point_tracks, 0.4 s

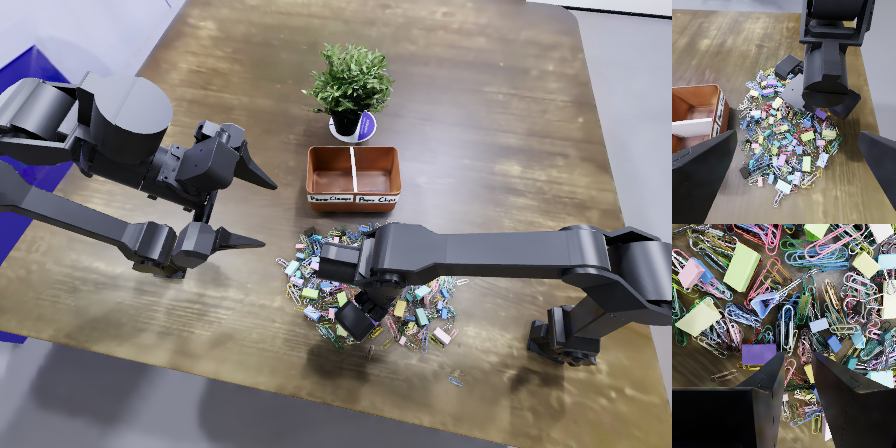R 86 148 608, 4 45 89, 72 -64 29, 18. L -102 -15 436, 77 34 54, -10 90 -43, 86. Camera 675, -1 -44 -90
0: (386.6, 283.1, 0.501)
1: (373.6, 308.0, 0.603)
2: (387.1, 293.9, 0.614)
10: (171.3, 176.7, 0.372)
11: (254.7, 248.6, 0.414)
12: (269.7, 180.8, 0.459)

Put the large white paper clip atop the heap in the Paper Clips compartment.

0: (383.9, 284.9, 0.510)
1: (371.7, 309.2, 0.611)
2: (385.0, 295.4, 0.622)
10: (171.0, 176.5, 0.371)
11: (254.6, 248.4, 0.414)
12: (269.5, 180.5, 0.459)
